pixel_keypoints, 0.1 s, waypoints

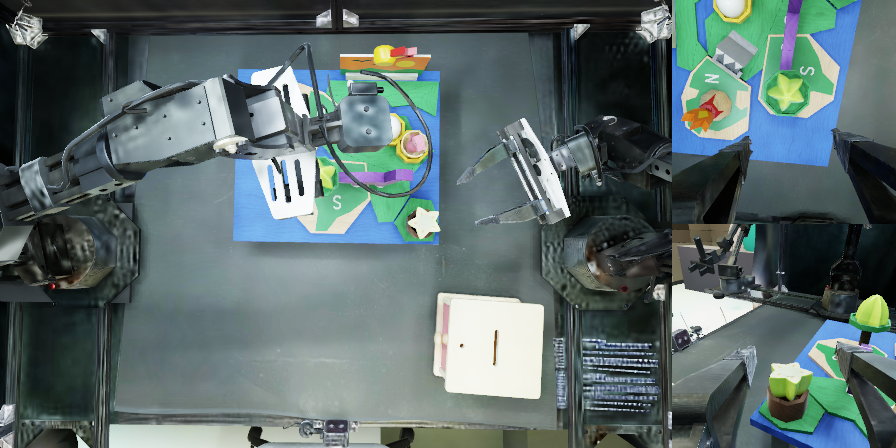R 195 -32 651, -90 44 -9, -44 -90 -1, 56. L -38 -81 562, 24 1 97, 15 99 -5, 56. Camera 861, -2 -5 -100

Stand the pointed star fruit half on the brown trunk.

R708410500648501499624425499 L438373505476447506467357506
